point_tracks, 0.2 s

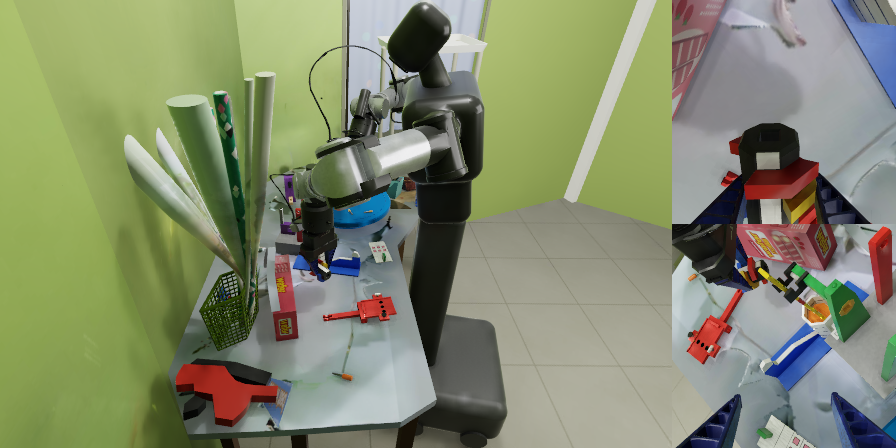R 38 -123 1319, -30 93 -19, -60 -3 80, 60. L -42 135 1191, 1 83 56, 73 -39 56, 42. Camera 886, 0 -82 -57
0: (358.0, 153.9, 1.342)
1: (355.2, 186.2, 1.287)
2: (340.1, 187.3, 1.351)
10: (320.5, 236.9, 1.124)
11: (329.4, 264.9, 1.208)
12: (313.9, 274.3, 1.174)

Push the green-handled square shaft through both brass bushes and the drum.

0: (358.0, 153.9, 1.342)
1: (355.2, 186.2, 1.287)
2: (340.0, 187.3, 1.351)
10: (320.3, 234.7, 1.120)
11: (323.9, 266.0, 1.193)
12: (318.8, 269.1, 1.182)
